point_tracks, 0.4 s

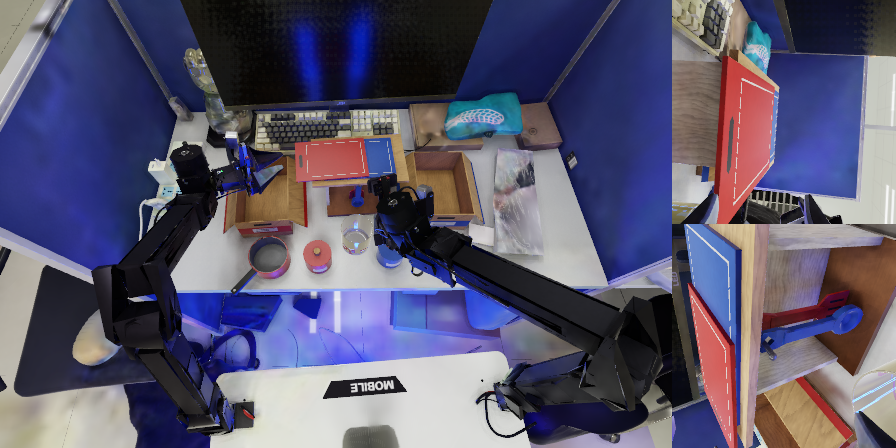R 83 -53 741, -25 -48 84, 17 83 53, 88. L -133 -140 764, 86 -38 33, 11 -50 -86, 40. Camera 833, -2 -44 -90
0: (395.7, 226.2, 0.640)
1: (370.9, 177.5, 0.712)
2: (376.5, 220.3, 0.769)
10: (225.8, 180.1, 0.724)
11: (276.8, 153.2, 0.738)
12: (277.8, 170.6, 0.789)

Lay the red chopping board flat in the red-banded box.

0: (395.7, 226.1, 0.640)
1: (371.0, 177.2, 0.712)
2: (376.7, 220.4, 0.769)
10: (242.3, 187.9, 0.765)
11: (288.0, 158.2, 0.766)
12: (291.1, 173.8, 0.820)
